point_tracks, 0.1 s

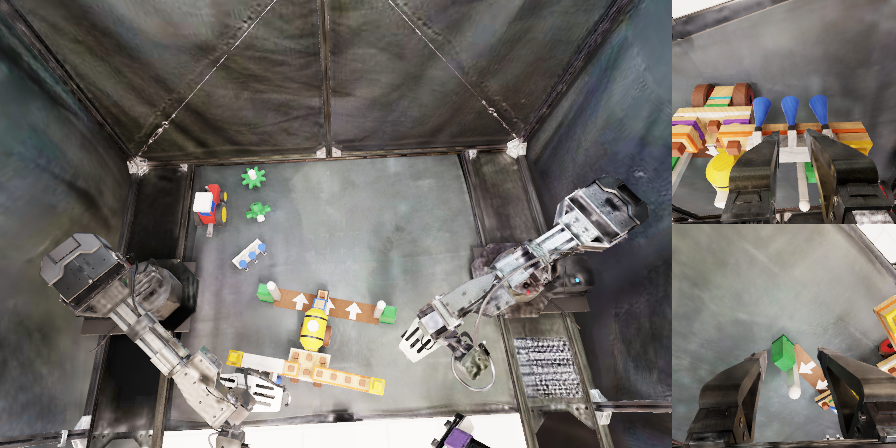R 181 236 834, 0 42 91, -76 60 -27, 47. L -168 333 849, 5 17 99, -99 -14 7, 22. Camera 1033, 0 -42 -91
0: (433.2, 324.1, 0.725)
1: (431.4, 323.9, 0.843)
2: (409.7, 344.9, 0.825)
10: (243.9, 390.9, 0.731)
11: (249.8, 375.1, 0.850)
12: (268.7, 378.4, 0.848)

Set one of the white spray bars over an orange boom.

0: (433.2, 324.1, 0.725)
1: (431.5, 323.8, 0.843)
2: (409.5, 345.0, 0.825)
10: (241.8, 392.7, 0.715)
11: (247.8, 376.4, 0.835)
12: (267.6, 379.7, 0.832)
